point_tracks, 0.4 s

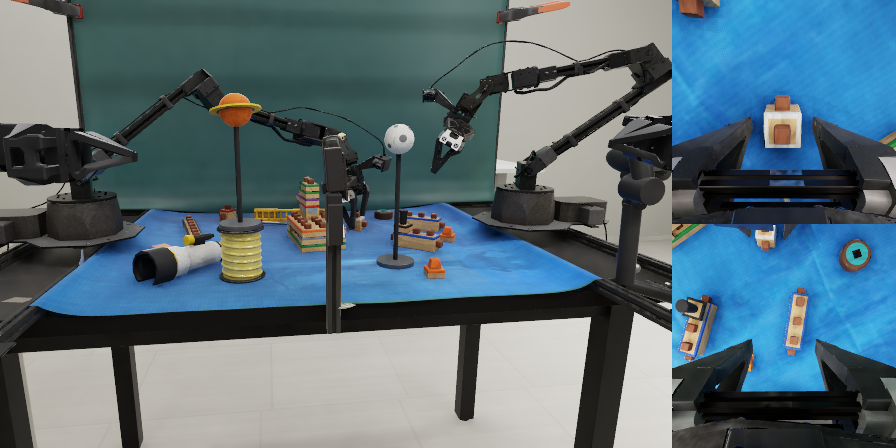R 238 -138 1109, -48 81 34, 29 -23 93, 56. L 51 -6 1166, 25 96 12, -37 21 -90, 52. Camera 274, 0 -98 -22
0: (465.1, 121.4, 1.068)
1: (434.6, 167.7, 1.074)
2: (437.3, 164.2, 1.145)
10: (344.8, 174.9, 1.152)
11: (351.6, 224.7, 1.133)
12: (361.3, 218.9, 1.199)

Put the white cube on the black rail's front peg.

0: (465.1, 121.3, 1.068)
1: (434.5, 167.6, 1.074)
2: (437.4, 164.1, 1.145)
10: (344.7, 175.0, 1.152)
11: (353.8, 223.4, 1.148)
12: (359.2, 220.1, 1.184)
